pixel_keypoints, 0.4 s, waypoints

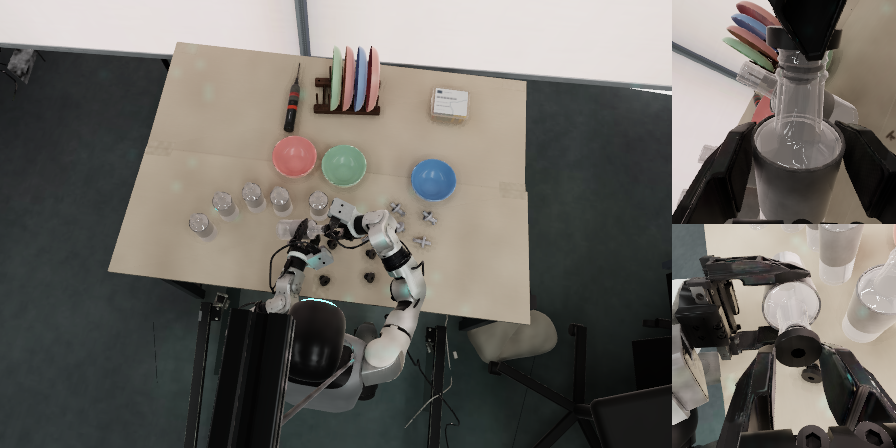R -16 15 1270, -74 11 67, 34 -79 51, 28. L -65 11 1305, 31 -81 49, 45 59 67, 53. Camera 1367, 0 -29 -96

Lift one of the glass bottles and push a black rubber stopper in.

R529502501489524498497495504 L461564499482516495471496501
